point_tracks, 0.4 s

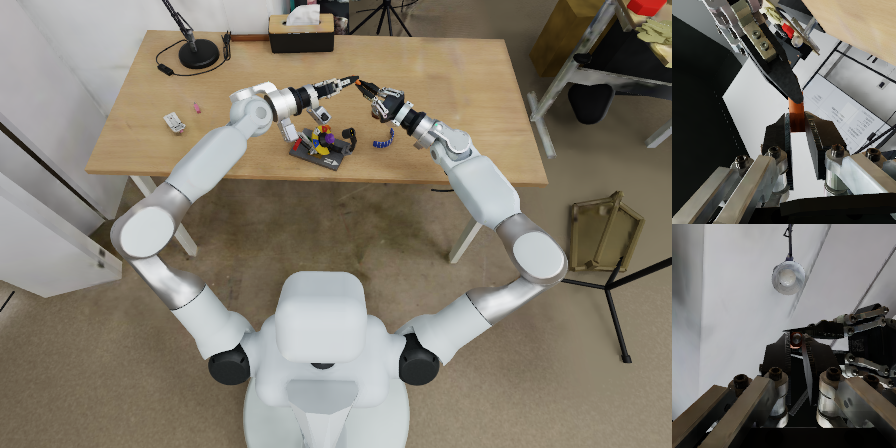R 63 -367 938, -82 -57 1, -57 82 -7, 11. L 48 -379 930, 84 -44 31, -44 -23 87, 10. Camera 877, 1 -48 -88
0: (397.3, 110.7, 0.938)
1: (363.3, 80.0, 0.939)
2: (356.7, 89.1, 0.937)
10: (314.7, 93.6, 0.892)
11: (351.5, 79.3, 0.943)
12: (357.2, 77.9, 0.917)

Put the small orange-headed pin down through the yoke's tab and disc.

0: (397.4, 110.6, 0.937)
1: (364.4, 78.3, 0.939)
2: (355.6, 90.5, 0.936)
10: (314.2, 93.2, 0.892)
11: (352.0, 78.6, 0.938)
12: (355.7, 77.7, 0.921)
